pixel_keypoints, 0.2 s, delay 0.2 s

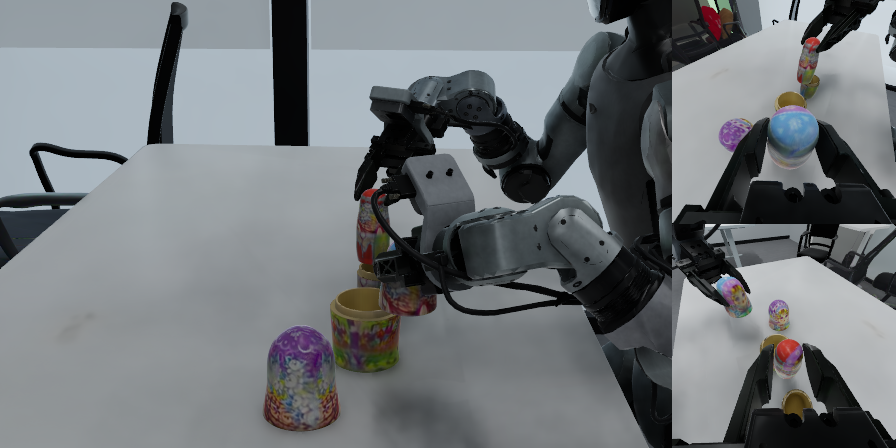R 44 -31 984, -43 69 -58, -87 -15 47, 31. L 67 39 840, -35 13 93, 92 -13 36, 46. Camera 460, 0 -95 -32

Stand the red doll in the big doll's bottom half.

R561387457538498458522495441 L628543500578558490558563509
